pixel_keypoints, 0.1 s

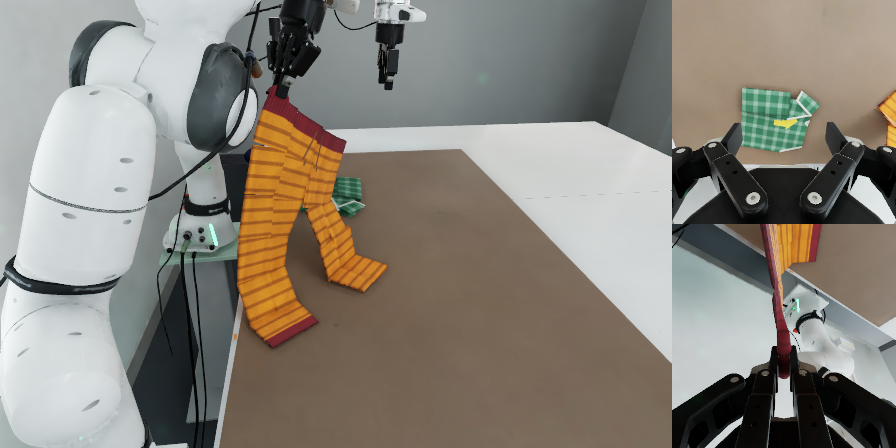R -100 -237 759, -31 95 11, 66 29 -69, 12. L 136 -382 1191, -4 88 48, 8 48 -87, 88. Camera 595, 0 -87 -49

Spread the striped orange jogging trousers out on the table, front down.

R440170464416271443425273458
